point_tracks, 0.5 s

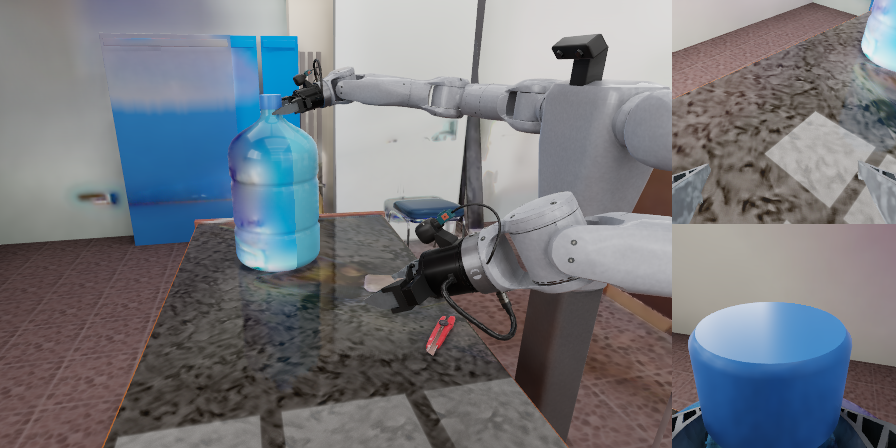R -180 -315 1212, -84 42 -34, -48 -30 83, 55. L 76 101 650, -69 31 65, 57 -31 76, 83. Camera 571, 0 -94 -34
0: (308.9, 98.6, 1.253)
1: (276.9, 113.2, 1.181)
2: (267.4, 111.1, 1.243)
10: (455.5, 272.0, 0.572)
11: (401.5, 277.2, 0.689)
12: (368.7, 306.7, 0.611)

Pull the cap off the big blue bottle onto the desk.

0: (309.0, 97.0, 1.251)
1: (274.3, 110.2, 1.193)
2: (269.4, 109.2, 1.225)
10: (448.9, 268.7, 0.576)
11: (396.8, 274.0, 0.694)
12: (363.1, 302.7, 0.616)
